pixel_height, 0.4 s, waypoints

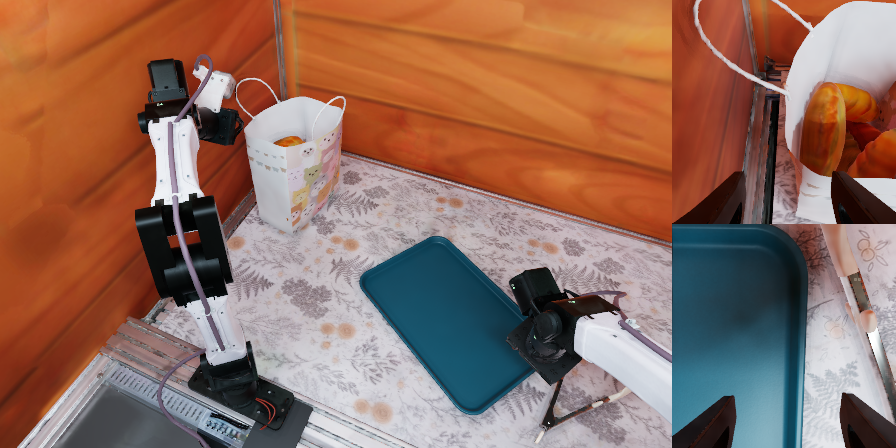R 387 767 351, 26 94 21, 57 3 -82, 51. L -212 533 755, 32 54 78, 93 -1 -37, 43. Camera 849, 1 75 66, 100 -1 0

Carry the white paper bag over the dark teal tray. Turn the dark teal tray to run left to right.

R535361083494504501499 L233118324496501502499
